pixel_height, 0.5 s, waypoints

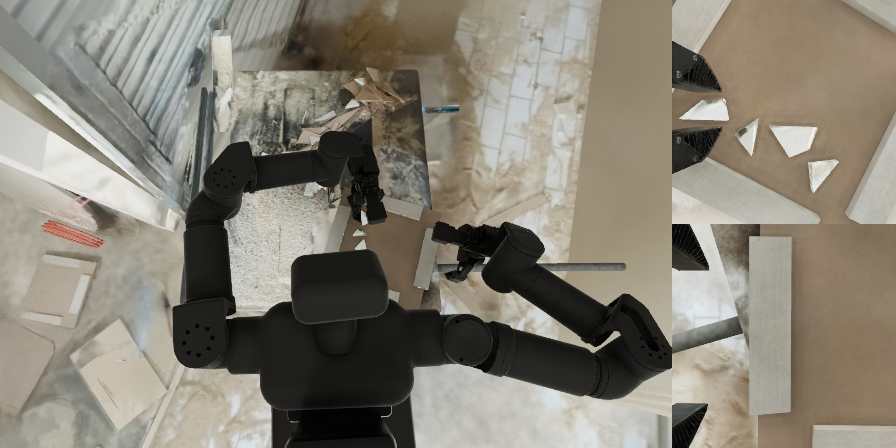R 318 1126 261, -17 98 5, 28 0 96, 108. L 76 1116 379, 5 98 -21, -97 0 -22, 34. Camera 1164, -1 95 30, 100 1 0

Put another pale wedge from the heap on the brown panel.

R451256038500500500500 L345201072497477499512
